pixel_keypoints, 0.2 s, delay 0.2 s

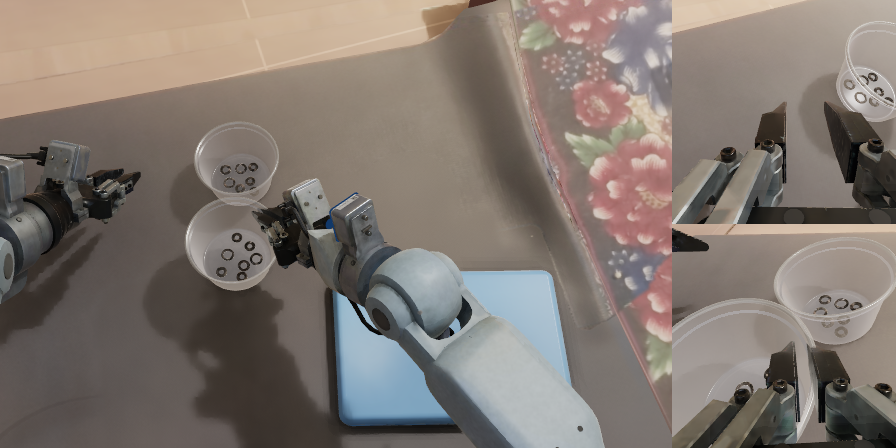R -100 -13 1058, -62 -30 73, 75 -48 45, 9. L -275 -65 1062, 35 -36 87, 94 18 -30, 25. Camera 1034, 0 -43 -90

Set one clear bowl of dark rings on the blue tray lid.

R478503481415467484428455480 L235473500308431499276423501
